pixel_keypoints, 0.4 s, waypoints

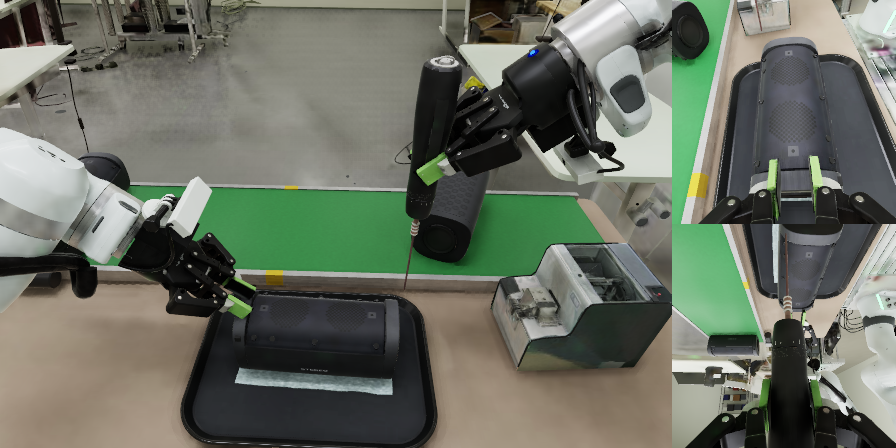R 103 -69 504, -77 50 39, 1 62 -79, 37. L -129 105 613, 77 54 34, -8 61 -79, 30. Camera 576, 1 -79 -62

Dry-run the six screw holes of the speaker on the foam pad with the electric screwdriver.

R661310498564399469566413526 L330552504402642502411598507
